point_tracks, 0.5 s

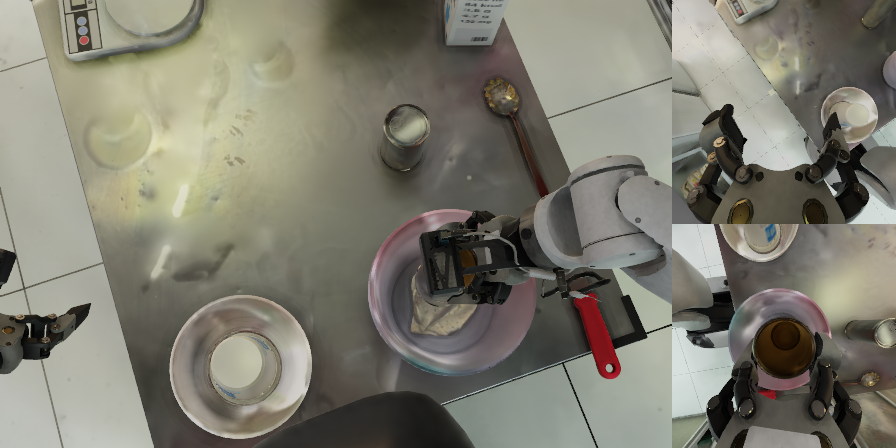R 138 57 992, -57 28 77, -15 -96 24, 70. L -340 77 919, 20 -48 86, 96 27 -7, 112. Camera 1159, 0 -26 -97
0: (522.7, 244.7, 0.900)
1: (455.9, 307.0, 0.981)
2: (442.4, 235.0, 1.003)
10: (-25.1, 357.8, 0.816)
11: (90.8, 308.6, 0.915)
12: (-18.2, 276.3, 0.924)

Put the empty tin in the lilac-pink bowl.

0: (526.3, 264.1, 0.951)
1: (459.9, 307.1, 1.036)
2: (452.7, 269.2, 1.049)
10: (-25.9, 357.6, 0.816)
11: (90.2, 308.2, 0.914)
12: (-19.4, 276.0, 0.923)
